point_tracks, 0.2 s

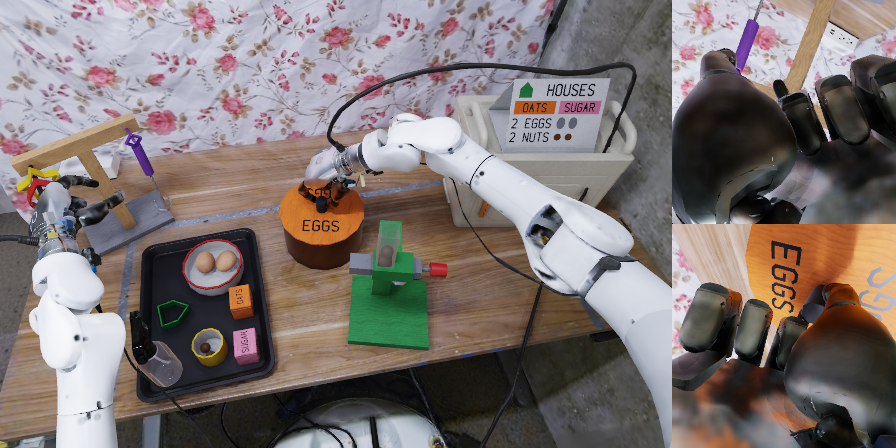R -30 -48 982, 0 60 80, 83 44 -33, 23, tips 2 -155 238, 2 -189 240, 9 -149 145, 31 -153 139, 49 -153 126. L -437 -61 814, 32 -30 90, -93 -30 23, 49, tips -37 143 228, -36 203 226, -17 158 128, 3 162 122, 21 171 111. Camera 885, 0 -61 -80
0: (321.8, 165.9, 0.886)
1: (315.3, 199.0, 0.989)
2: (330.8, 207.1, 0.975)
3: (0.002, -0.155, 0.238)
4: (0.002, -0.189, 0.240)
5: (0.009, -0.149, 0.145)
6: (0.031, -0.153, 0.139)
7: (0.049, -0.153, 0.126)
10: (48.8, 209.3, 0.706)
11: (92.6, 187.1, 0.822)
12: (121.6, 197.3, 0.806)
13: (-0.037, 0.143, 0.228)
14: (-0.036, 0.203, 0.226)
15: (-0.017, 0.158, 0.128)
16: (0.003, 0.162, 0.122)
17: (0.021, 0.171, 0.111)

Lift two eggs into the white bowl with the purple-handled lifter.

0: (322.3, 168.3, 0.889)
1: (320.4, 203.3, 0.988)
2: (327.5, 207.0, 0.981)
10: (48.8, 209.3, 0.706)
11: (92.0, 186.9, 0.822)
12: (122.2, 197.5, 0.806)
